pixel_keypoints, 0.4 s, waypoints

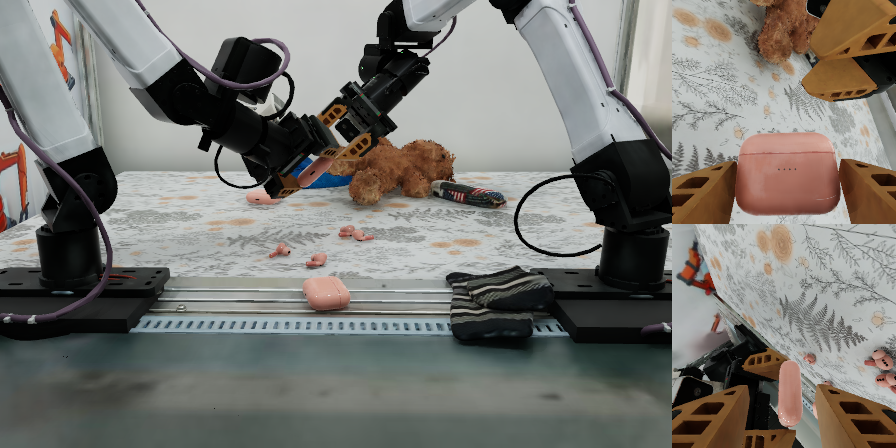R -7 -125 925, -69 70 -17, 67 71 18, 39. L -35 -81 862, 55 24 80, 72 -61 -32, 60. Camera 263, 0 -96 -27

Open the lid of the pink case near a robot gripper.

R547306493482359486509405486 L424366501494384504460431501
